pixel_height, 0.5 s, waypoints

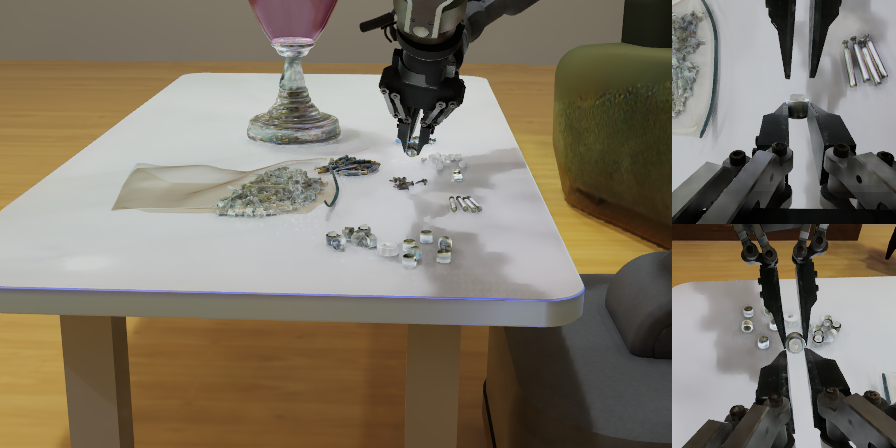R 99 266 1220, -22 43 -88, -97 -16 16, 13. L 91 272 1190, -3 80 60, 97 16 -16, 14. Camera 365, 0 30 96, 100 0 0

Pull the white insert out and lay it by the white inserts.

R415142095500500500499 L413147092500500500486
